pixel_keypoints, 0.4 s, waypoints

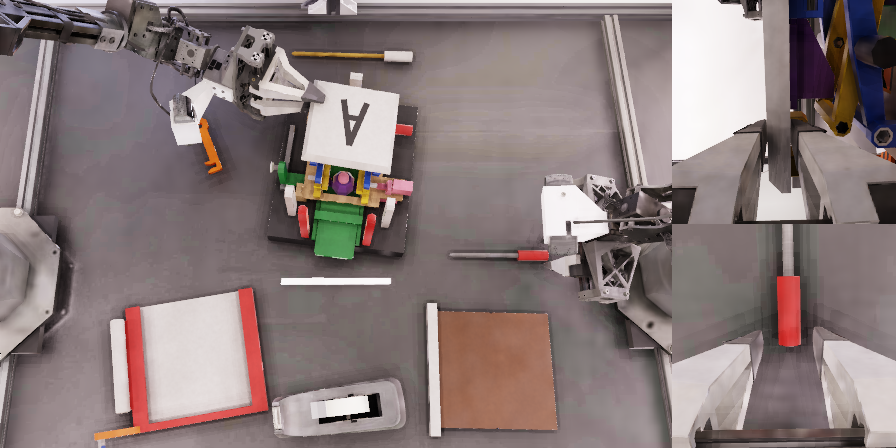R 291 35 788, -35 28 90, 2 -95 30, 28. L -27 -157 766, 93 38 -2, -10 29 95, 12. Camera 798, 1 -30 -96

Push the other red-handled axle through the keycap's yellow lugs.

R772515544708578538706523540 L395265504479323497481311512
